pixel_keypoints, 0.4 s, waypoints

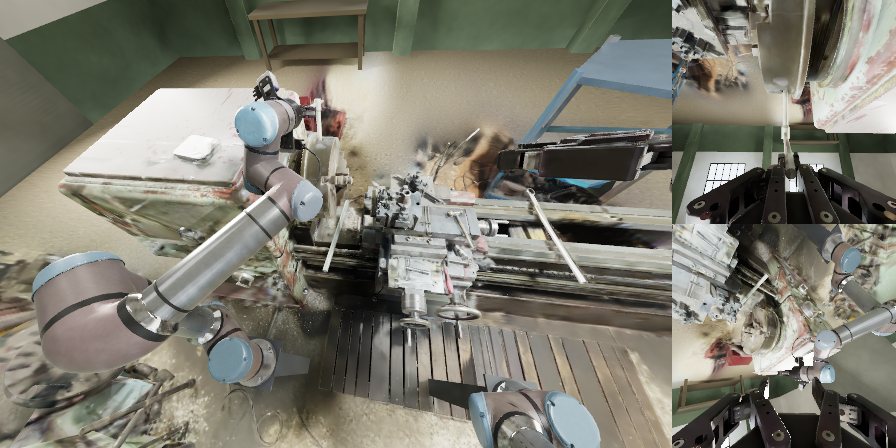R 224 -85 271, -59 -20 78, -80 30 -52, 60. L -106 -353 672, 16 -54 82, -99 -8 14, 13. Camera 1162, -7 -55 -83

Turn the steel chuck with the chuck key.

R856389501690392505665407496 L459300535468309542474308545
